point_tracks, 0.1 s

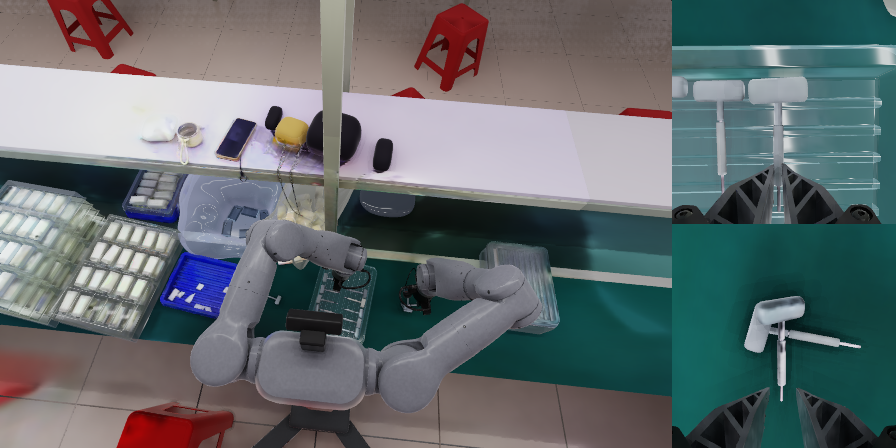R 294 278 1316, -1 48 88, -10 -88 47, 15. L 11 208 1360, -14 44 89, 24 -85 46, 4. Camera 1334, 1 -48 -88
0: (425.3, 290.6, 1.210)
1: (418.6, 306.0, 1.308)
2: (416.6, 296.5, 1.324)
10: (344.1, 269.1, 1.254)
11: (339.7, 276.9, 1.366)
12: (338.2, 282.9, 1.354)

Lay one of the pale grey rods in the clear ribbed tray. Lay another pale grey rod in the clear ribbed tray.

0: (421.5, 293.4, 1.229)
1: (415.4, 308.6, 1.326)
2: (413.4, 299.1, 1.343)
10: (344.0, 270.8, 1.264)
11: (339.5, 278.9, 1.375)
12: (338.2, 283.8, 1.365)
